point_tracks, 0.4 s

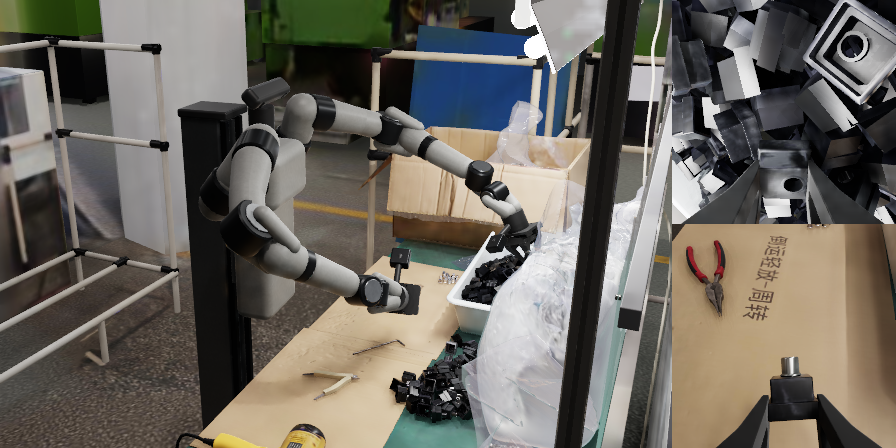R 153 176 1724, 24 16 96, 96 9 -26, 24. L 483 94 1842, 40 91 11, -55 14 82, 22. Base. Camera 860, 0 -94 -34
0: (393.7, 296.7, 1.610)
1: (393.2, 299.0, 1.730)
2: (411.8, 301.2, 1.719)
10: (513.6, 218.0, 1.828)
11: (525.5, 263.0, 1.859)
12: (538.6, 261.4, 1.824)
base: (0.000, 0.000, 0.000)

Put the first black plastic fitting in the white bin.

0: (393.7, 296.8, 1.609)
1: (398.2, 299.6, 1.727)
2: (406.8, 300.6, 1.722)
10: (513.6, 218.2, 1.829)
11: (523.2, 263.6, 1.866)
12: (540.9, 261.3, 1.819)
